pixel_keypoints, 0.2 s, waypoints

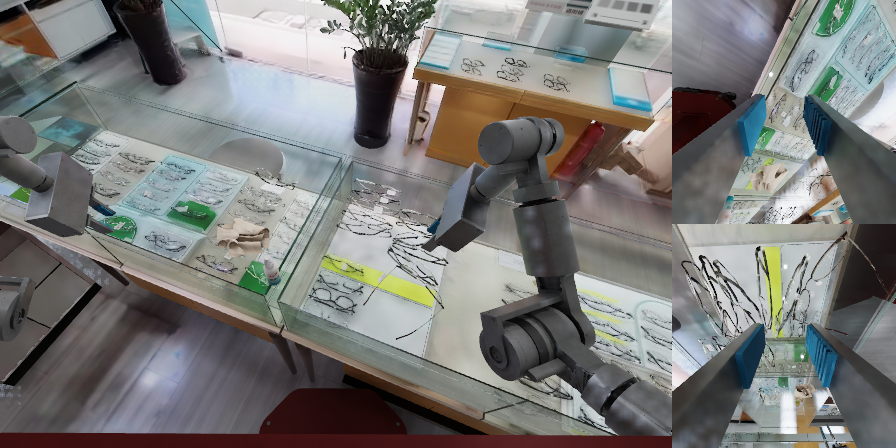R 204 29 683, -25 49 84, -39 74 -55, 37. L -534 -8 744, 5 40 91, -17 -90 40, 35. Base. Head 0 55. Camera 704, 1 -59 -81

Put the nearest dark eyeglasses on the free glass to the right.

R627476500598506498592534503 L230458500273478502271513498 B500500512 E500500
